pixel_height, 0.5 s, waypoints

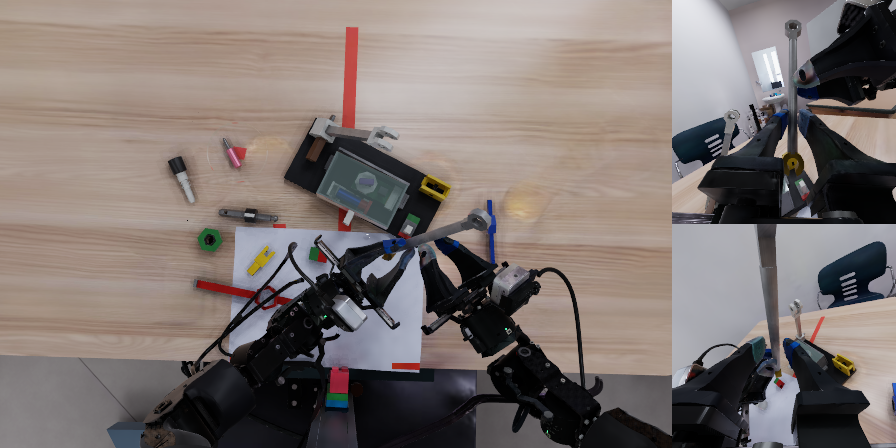R 124 985 44, -56 2 83, 71 51 48, 22. L 92 1016 39, 75 -35 56, 65 25 -71, 12. Camera 1209, 0 100 7, 100 0 0

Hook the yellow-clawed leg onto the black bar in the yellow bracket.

R431241224500501500478 L405248192500500500488
